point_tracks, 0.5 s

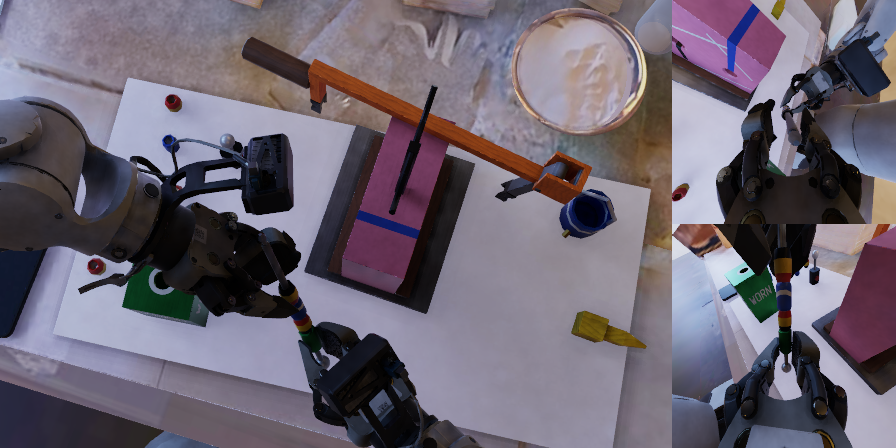R -24 118 783, -68 -60 43, 73 -61 31, 17. L -49 61 717, 75 40 53, 7 74 -67, 33. Camera 864, 0 -20 -98
0: (397.2, 426.0, 0.732)
1: (298.5, 353.2, 0.778)
2: (325.7, 329.4, 0.789)
10: (169.8, 239.0, 0.653)
11: (283.0, 313.8, 0.699)
12: (281.3, 267.6, 0.735)

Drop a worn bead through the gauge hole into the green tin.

0: (397.3, 426.0, 0.732)
1: (304.8, 347.8, 0.780)
2: (319.6, 334.7, 0.786)
10: (168.6, 230.5, 0.645)
11: (282.7, 291.9, 0.702)
12: (282.0, 274.5, 0.716)
